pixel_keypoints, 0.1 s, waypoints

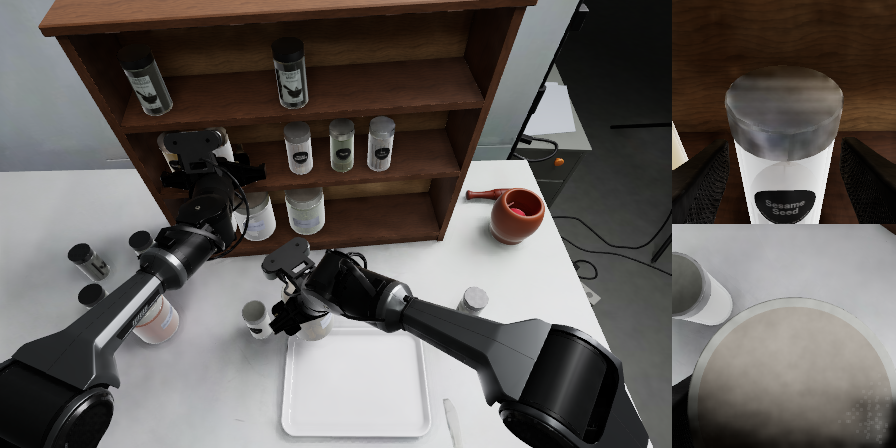R -50 135 702, -22 28 93, 78 -53 35, 79. L -201 -123 701, -8 -62 78, 100 -8 4, 60. Camera 778, -2 -58 -81

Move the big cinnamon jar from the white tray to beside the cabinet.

R485587513460606529490583502 L374452498411393498362399499
